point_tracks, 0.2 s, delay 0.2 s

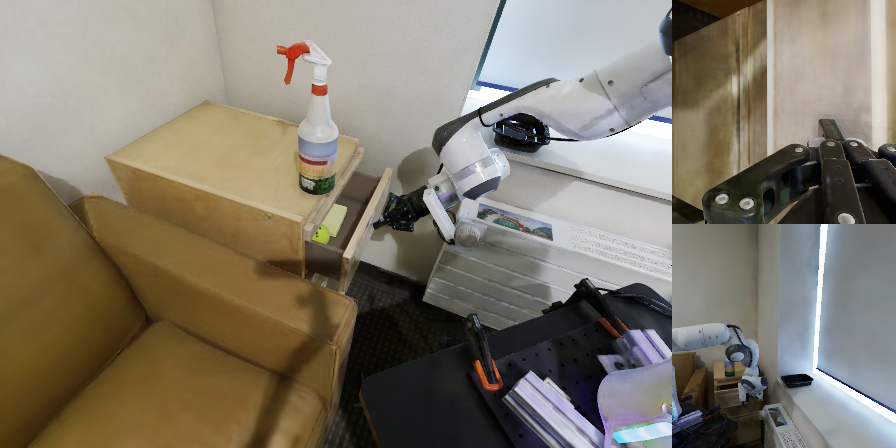R 114 2 898, -83 45 32, -55 -74 -39, 0. Camera 482, 7 -72 -69
0: (417.4, 204.3, 0.859)
1: (379.3, 227.5, 0.901)
2: (375.7, 222.1, 0.894)

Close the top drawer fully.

0: (387.2, 199.7, 0.885)
1: (349.7, 219.6, 0.926)
2: (346.4, 214.1, 0.917)
